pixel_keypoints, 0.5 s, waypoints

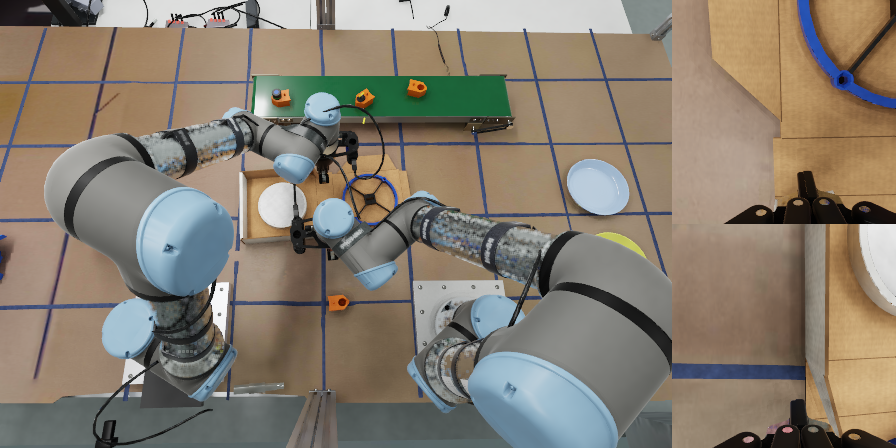R -15 40 980, -2 14 99, -10 -99 13, 0. L -38 -145 1046, -1 32 95, 9 94 -31, 1. Camera 987, 1 -31 -95

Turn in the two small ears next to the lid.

R494482515494498514493487513 L487367453489405460488399457
